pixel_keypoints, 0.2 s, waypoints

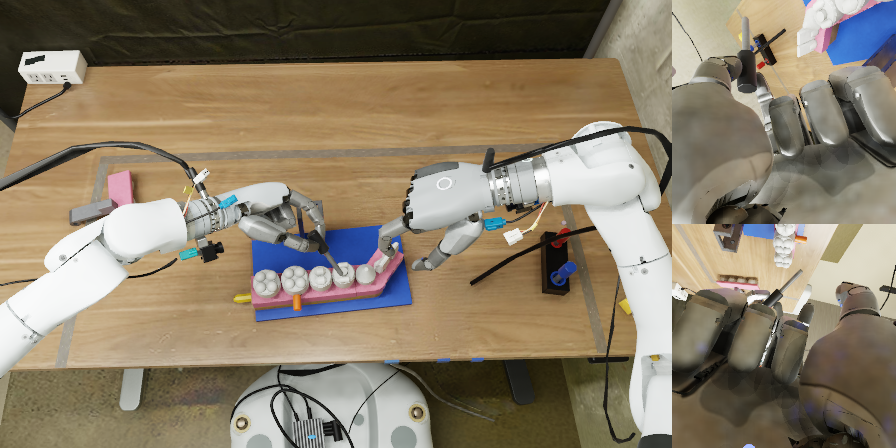R 97 47 768, -27 59 76, 88 48 -5, 29, tips -64 -145 227, -60 -183 228, -31 -146 129, -10 -149 126, 9 -156 117. L -28 27 833, 73 65 22, 27 -57 78, 14, tips -47 153 215, -47 177 217, -20 149 122, 1 151 118, 20 157 110. Camera 1036, 0 -42 -91

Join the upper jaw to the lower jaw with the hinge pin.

R596499472551542494585562498t500499500i500501500r500500500 L424449500484520494480531507
